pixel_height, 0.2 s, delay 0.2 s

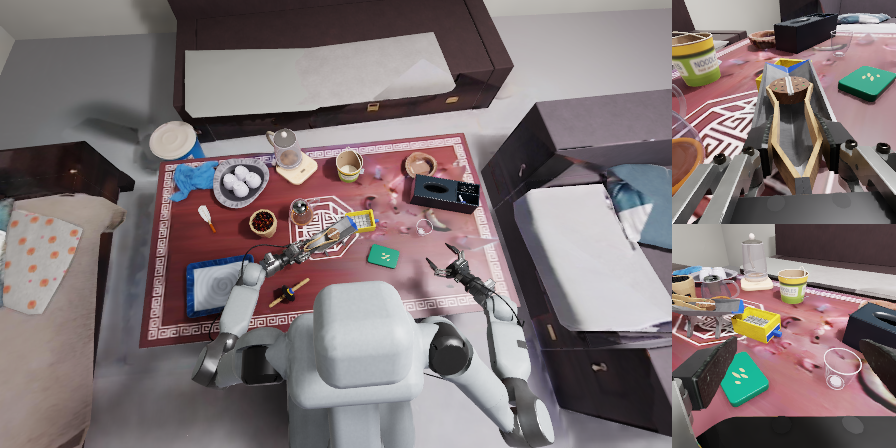R 386 1192 366, -57 26 78, 81 0 59, 100. L -88 1303 430, 79 31 52, 55 1 -83, 33. Camera 1411, 0 93 37, 100 0 0

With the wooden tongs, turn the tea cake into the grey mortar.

R436251219500500500501 L316244104499500501515
